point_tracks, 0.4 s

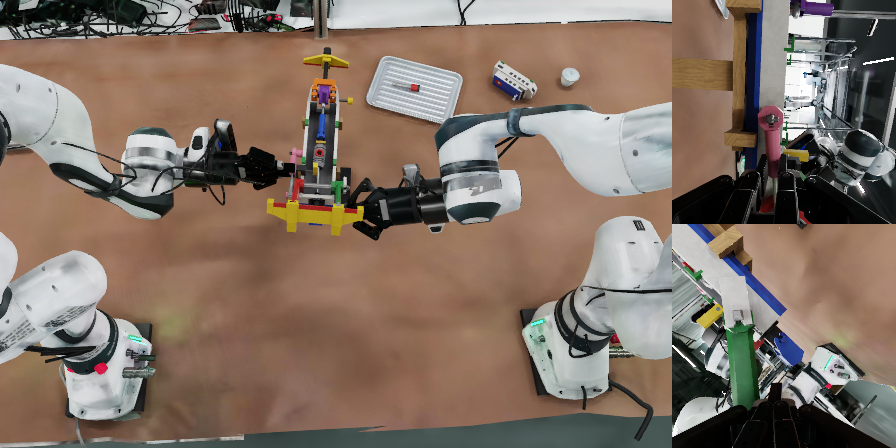R 1 -21 1046, -94 11 32, 21 93 30, 0. L -103 -119 1135, 100 2 3, 4 -49 -87, 14. Camera 1221, 0 -43 -90
0: (394.2, 206.7, 1.008)
1: (335.6, 209.2, 1.043)
2: (337.7, 218.4, 1.049)
10: (234.9, 168.7, 1.132)
11: (289.2, 165.6, 1.121)
12: (289.9, 174.5, 1.150)

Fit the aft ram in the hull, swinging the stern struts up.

10: (234.9, 168.4, 1.133)
11: (289.0, 164.0, 1.116)
12: (289.8, 176.1, 1.156)
